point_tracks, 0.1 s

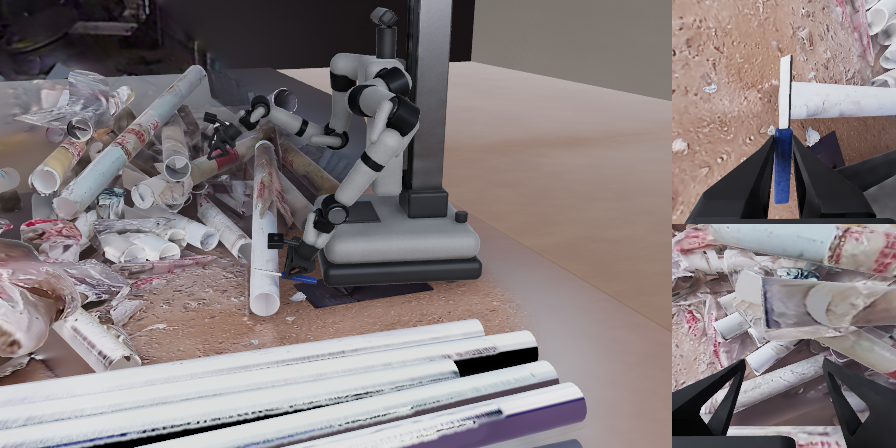R -439 -254 2305, -75 61 26, -13 -53 84, 89. L -131 134 1801, -53 65 55, -6 -67 74, 19. Base. Camera 901, 0 -94 -34
0: (235.0, 129.4, 2.274)
1: (210.2, 158.4, 2.260)
2: (211.1, 144.8, 2.351)
10: (310.2, 245.3, 1.735)
11: (287.9, 267.7, 1.816)
12: (288.1, 278.2, 1.787)
base: (0.000, 0.000, 0.000)

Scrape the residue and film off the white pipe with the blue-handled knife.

0: (235.1, 129.3, 2.274)
1: (210.3, 158.3, 2.260)
2: (211.1, 144.7, 2.351)
10: (310.0, 245.2, 1.739)
11: (288.4, 271.0, 1.811)
12: (288.6, 276.3, 1.796)
